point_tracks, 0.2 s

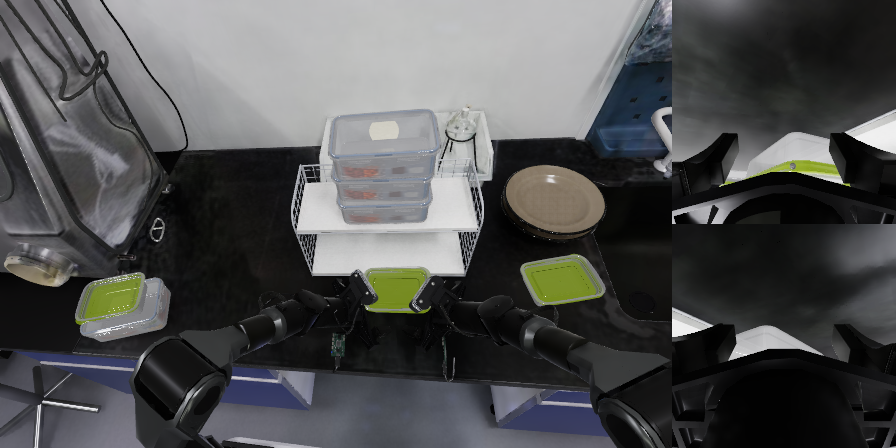R 190 199 783, -40 17 90, -62 68 -40, 85. L 85 201 800, 67 18 72, -44 -68 58, 86. Camera 813, -13 -60 -79
0: (459.7, 316.6, 0.675)
1: (433.1, 295.4, 0.805)
2: (408.6, 332.1, 0.762)
10: (338.0, 312.4, 0.714)
11: (362.1, 293.8, 0.831)
12: (385.5, 332.2, 0.769)

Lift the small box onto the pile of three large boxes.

0: (469.2, 310.3, 0.644)
1: (437.2, 288.3, 0.772)
2: (410.4, 324.1, 0.725)
10: (330.3, 305.5, 0.686)
11: (358.5, 285.9, 0.800)
12: (384.1, 323.5, 0.734)
